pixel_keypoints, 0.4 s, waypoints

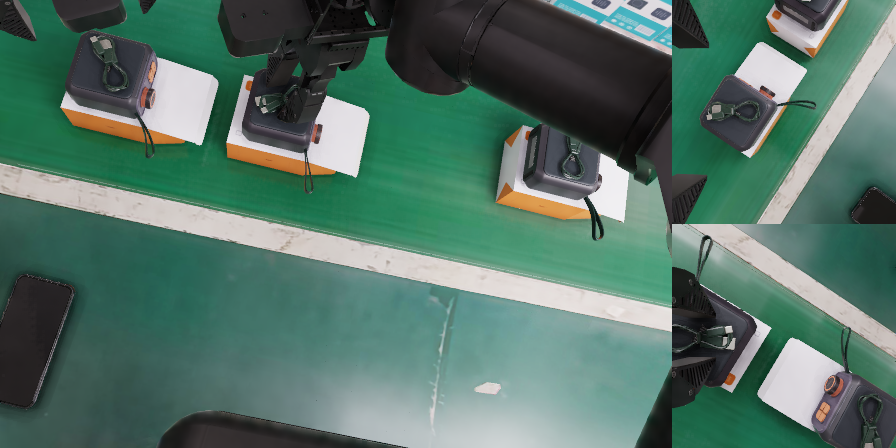R -63 -156 764, -36 28 89, -33 -93 15, 39. L -260 -212 663, -15 21 97, -92 32 -21, 108. Camera 845, 15 -21 -97

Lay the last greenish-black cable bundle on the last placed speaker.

R480229497456343497439272498 L225117498197224500314181498
